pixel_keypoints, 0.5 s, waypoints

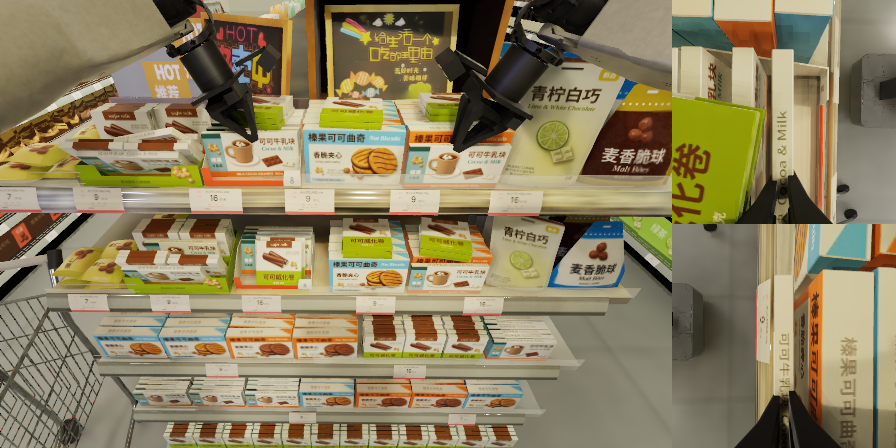R 193 -126 521, -44 67 60, -1 -67 74, 5. L -142 -150 558, 43 73 54, 2 59 -81, 6. Base. Head 0 36. Camera 281, 0 -81 -59

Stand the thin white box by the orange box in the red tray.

R680273500624385503620375497 L370264502414375494418362510 B500500500
